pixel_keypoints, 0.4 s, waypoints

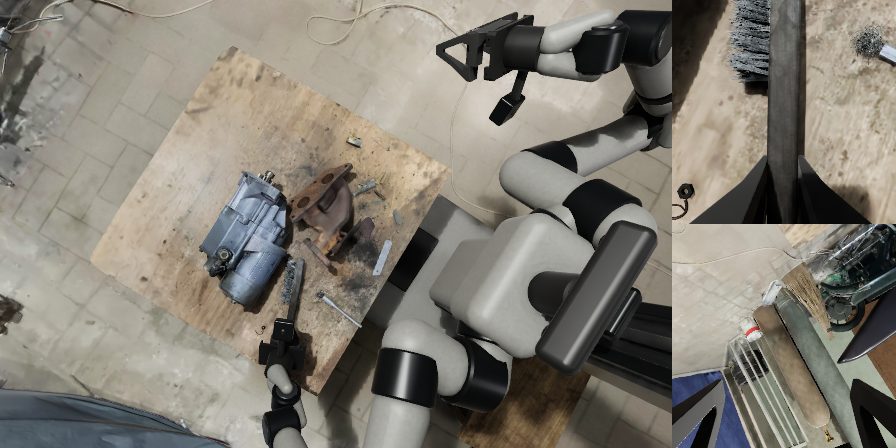R 188 -279 628, -67 -36 65, -73 48 -49, 74. L -113 251 977, 9 -51 86, 99 15 -1, 16. Camera 1021, 0 -7 -100

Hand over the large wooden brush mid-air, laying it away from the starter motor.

R637277505606289538561284555 L432734346451664363442662363
